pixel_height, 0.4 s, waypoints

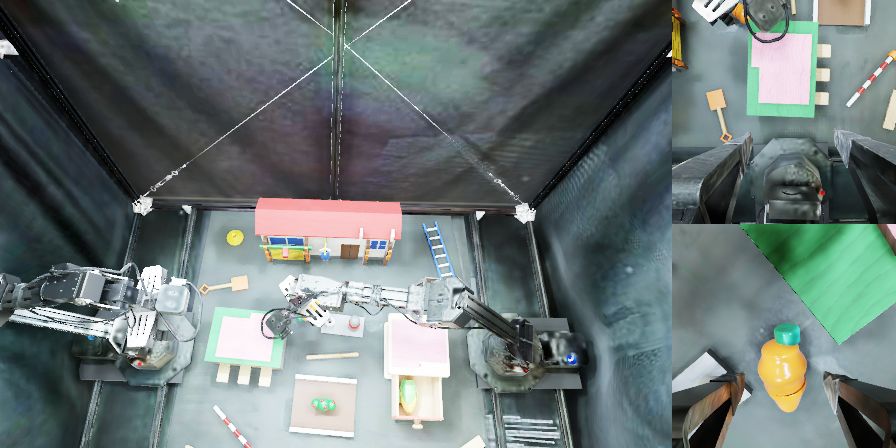R -56 1198 317, -2 100 0, -69 -2 72, 56. L -301 908 224, 45 89 -1, -3 0 -100, 64. Camera 1238, 2 90 43, 100 -2 0

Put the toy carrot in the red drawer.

R309312022499500497492 L181317330500500500501
